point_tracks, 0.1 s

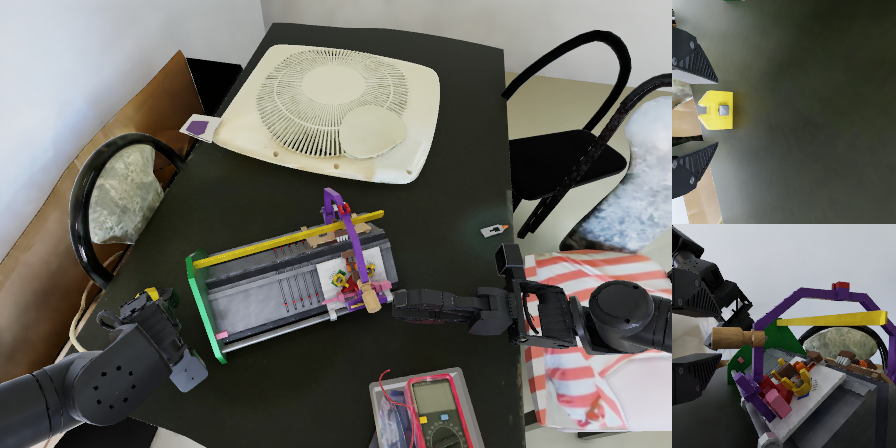R 109 140 649, -100 -6 7, 3 56 83, 35. L -371 161 746, -46 -6 89, -77 52 -36, 55. Camera 750, 0 -58 -82
0: (471.3, 310.8, 0.640)
1: (401.7, 299.2, 0.626)
2: (398.1, 311.4, 0.672)
10: (149.2, 323.9, 0.640)
11: (129.2, 317.5, 0.732)
12: (165.6, 294.5, 0.760)

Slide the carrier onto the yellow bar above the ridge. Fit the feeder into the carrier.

0: (475.4, 303.5, 0.649)
1: (406.3, 297.8, 0.634)
2: (403.3, 306.4, 0.684)
10: (145.1, 317.6, 0.630)
11: (134.0, 312.5, 0.729)
12: (157.5, 294.7, 0.747)
